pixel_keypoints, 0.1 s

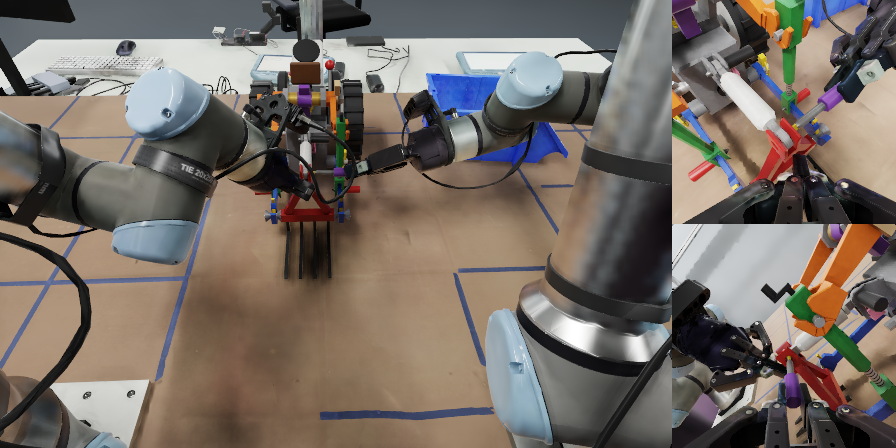R 26 -92 679, -96 27 -3, -3 0 100, 15. L -56 -58 667, 39 19 90, 79 44 -43, 0. Camera 562, 1 -71 -70

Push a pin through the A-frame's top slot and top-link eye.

R578395500513421511512423489 L429416500471452502464447499
